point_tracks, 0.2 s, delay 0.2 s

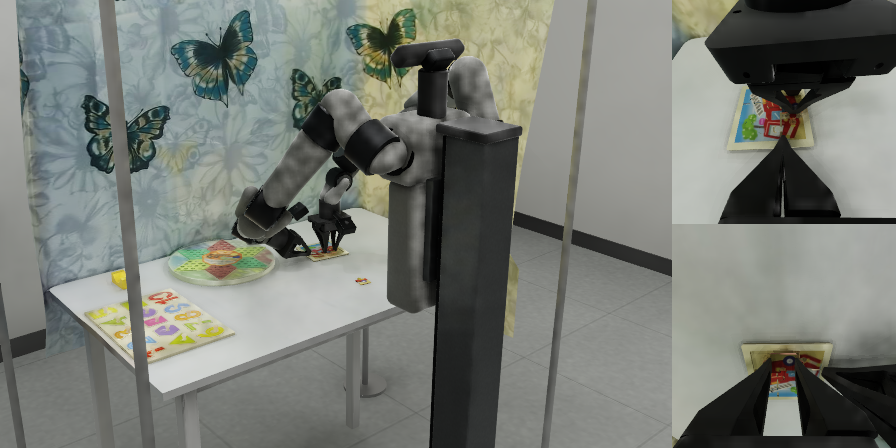R -17 64 2148, 0 94 34, -87 17 -46, 27. L -78 75 2136, 72 37 58, 46 36 -81, 0. Camera 818, 0 -94 -34
0: (329.5, 205.6, 2.108)
1: (337.2, 246.2, 2.159)
2: (321.8, 249.4, 2.138)
10: (272.5, 235.5, 2.066)
11: (308.7, 253.3, 2.128)
12: (305.4, 250.5, 2.144)

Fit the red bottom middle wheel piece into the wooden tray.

0: (329.3, 206.3, 2.109)
1: (336.1, 247.0, 2.159)
2: (322.5, 249.9, 2.140)
10: (272.8, 243.5, 2.062)
11: (308.7, 262.4, 2.121)
12: (305.4, 259.7, 2.138)
